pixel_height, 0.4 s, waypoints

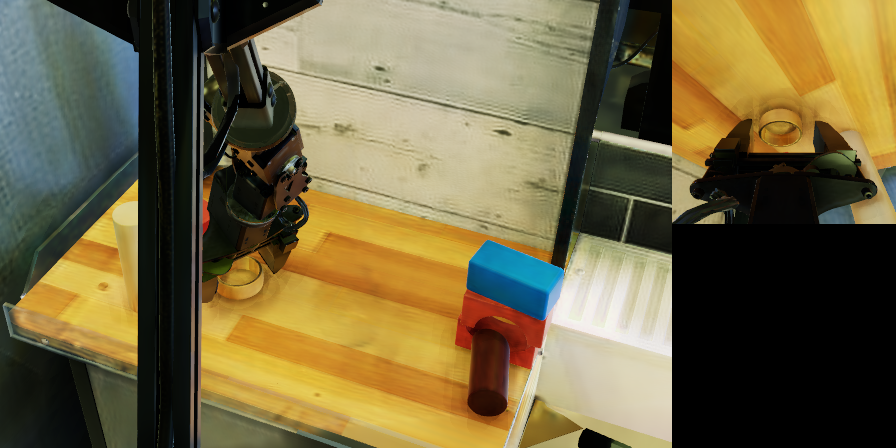R -79 514 568, -22 93 30, -81 0 -59, 55. Camera 534, 0 64 77, 100 0 0

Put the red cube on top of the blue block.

R251232048494496496501
